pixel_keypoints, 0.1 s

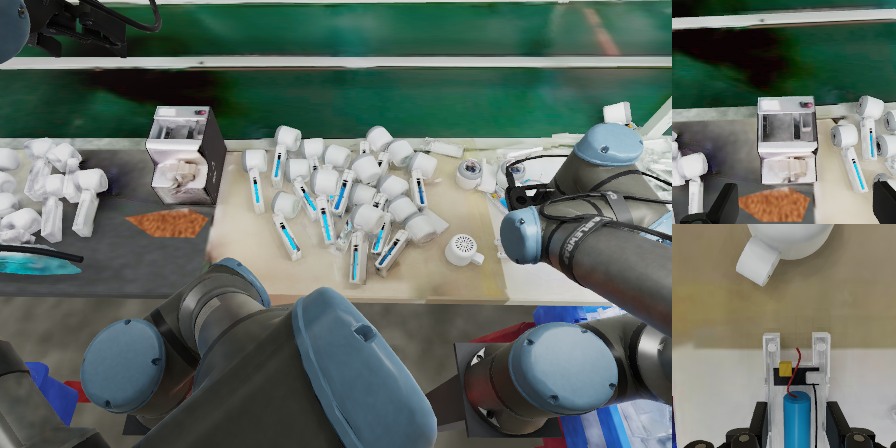R 399 47 809, 0 51 86, 1 -86 51, 41. L -339 -240 532, 2 2 100, 100 2 -2, 88. Camera 764, 0 -51 -86

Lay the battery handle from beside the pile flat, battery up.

R713490499687541512685528487
